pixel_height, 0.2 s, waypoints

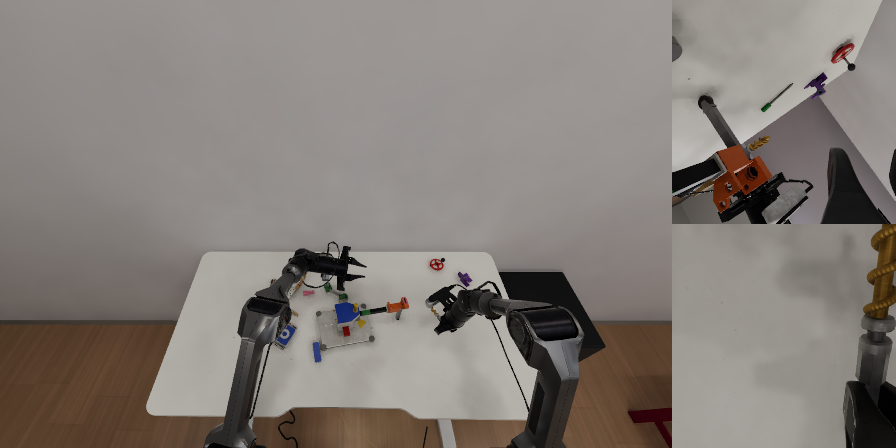R 344 949 404, -2 99 11, 84 -4 53, 8. L 73 869 562, 86 48 15, 17 -55 82, 26. Camera 1019, -1 75 67, 100 2 0

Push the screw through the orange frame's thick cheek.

R444312091515444492492 L361271150500500500499
